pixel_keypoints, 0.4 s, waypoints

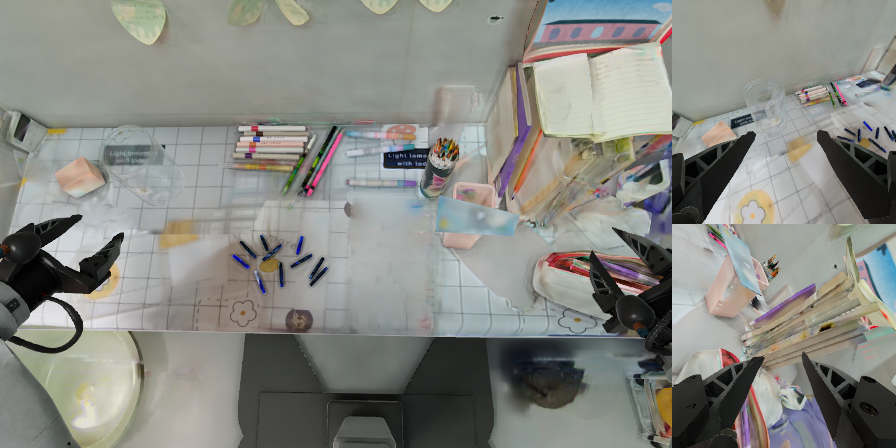R 396 31 679, -20 -71 68, 39 -69 -61, 54. L -376 6 726, 32 -55 77, 92 36 -13, 82. Camera 853, -6 -31 -95

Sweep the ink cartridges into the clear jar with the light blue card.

R782642525721552508747512500
